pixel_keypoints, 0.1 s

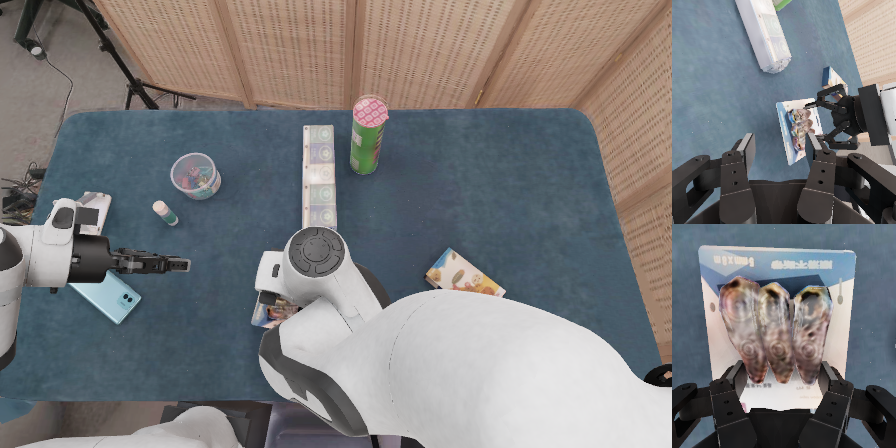R -52 151 781, -9 36 93, 18 -91 37, 62. L -282 69 689, 78 12 62, 62 3 -78, 46. Camera 862, -1 -38 -93

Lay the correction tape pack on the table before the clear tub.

R479582487468617497477587479 L289531498370551477360554483
